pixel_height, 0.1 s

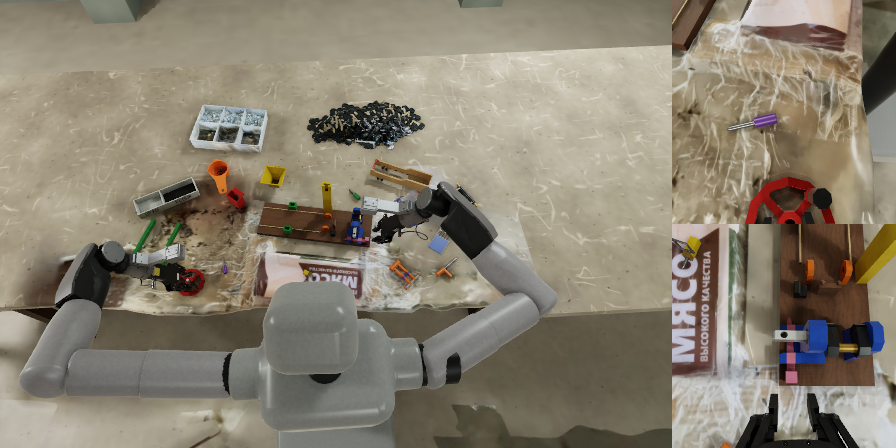R 114 1072 548, -49 87 8, 14 -1 99, 27. L -469 1128 421, 48 87 10, 16 2 -99, 30. Camera 1145, -1 88 48, 100 1 0

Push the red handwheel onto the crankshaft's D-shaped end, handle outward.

R376234074500500500501 L188281016499500500488
